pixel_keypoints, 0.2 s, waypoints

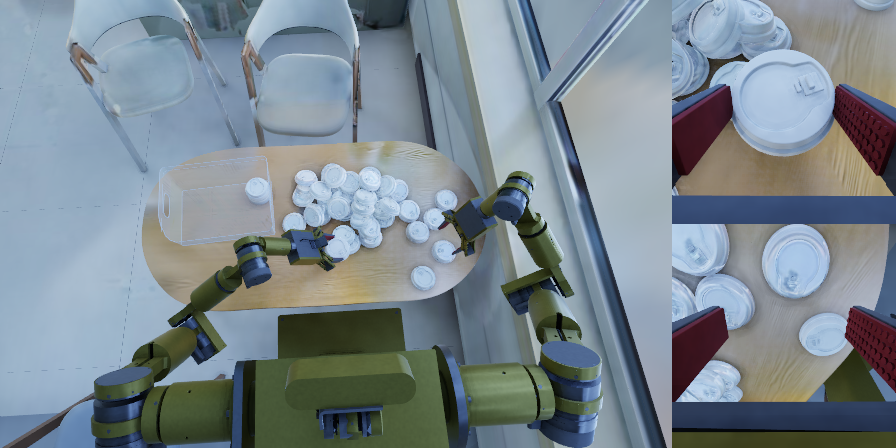R 349 51 1169, -22 41 88, 39 87 -31, 81. L -2 77 1171, 61 7 79, 33 88 -34, 70. Camera 1234, -1 -33 -94

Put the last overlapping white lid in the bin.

R631501500602501501620548499 L453530490484549492475517492
